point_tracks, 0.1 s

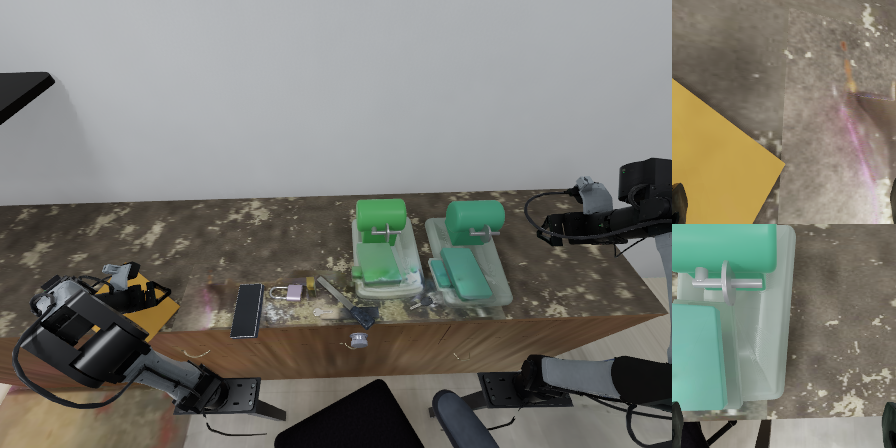R 529 19 630, 5 14 99, 100 -4 -4, 98. L -534 210 790, 24 10 97, 94 -28 -21, 97. Camera 838, -3 -62 -79
0: (613.6, 225.2, 0.511)
1: (537.5, 233.4, 0.632)
2: (590.1, 231.3, 0.627)
10: (109.3, 303.8, 0.674)
11: (168.9, 291.4, 0.778)
12: (136.7, 300.5, 0.802)

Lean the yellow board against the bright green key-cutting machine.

0: (613.7, 225.2, 0.511)
1: (537.6, 233.4, 0.632)
2: (590.1, 231.2, 0.627)
10: (108.0, 314.1, 0.670)
11: (165.9, 291.5, 0.775)
12: (137.1, 309.9, 0.798)
